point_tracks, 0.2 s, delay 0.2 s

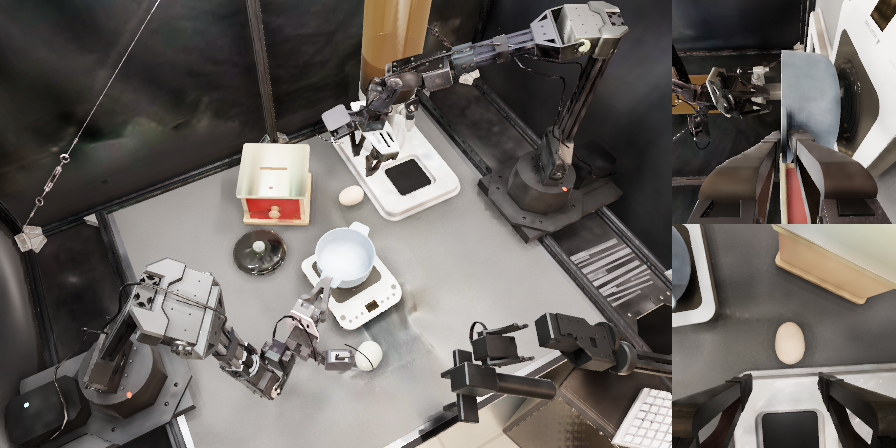R 57 -130 1086, -22 61 76, -41 -76 50, 52. L -17 112 975, 47 -73 49, -4 54 84, 4. Camera 977, 1 -55 -84
0: (379.0, 119.5, 0.995)
1: (370.3, 175.1, 1.068)
2: (355.6, 151.3, 1.104)
10: (295.2, 335.8, 0.916)
11: (326.9, 285.5, 0.985)
12: (327.3, 280.0, 0.965)

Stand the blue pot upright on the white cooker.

0: (379.0, 119.5, 0.995)
1: (370.2, 175.1, 1.068)
2: (355.5, 151.3, 1.103)
10: (298.1, 340.7, 0.921)
11: (329.7, 290.1, 0.988)
12: (329.7, 285.4, 0.972)
